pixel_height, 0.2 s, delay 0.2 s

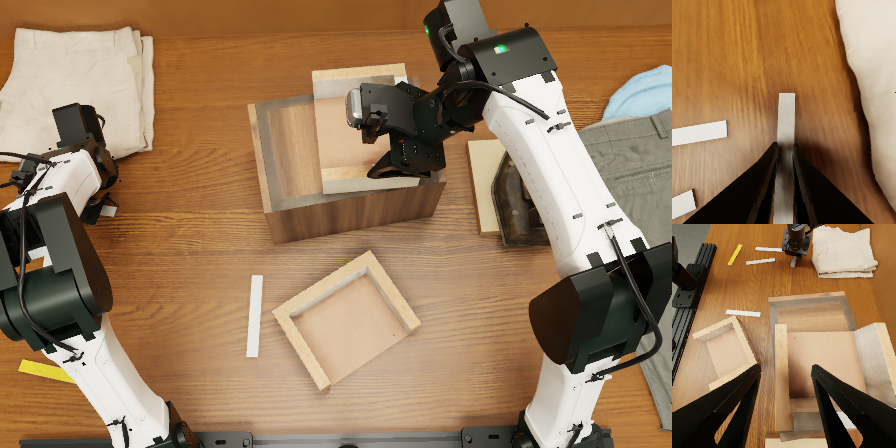R 46 666 347, -62 78 -2, -6 -3 100, 55. L -452 893 370, -55 83 8, 16 1 99, 17. Camera 907, -1 94 35, 100 1 0

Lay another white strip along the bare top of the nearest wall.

R437154262503564497501 L087187091501535498492
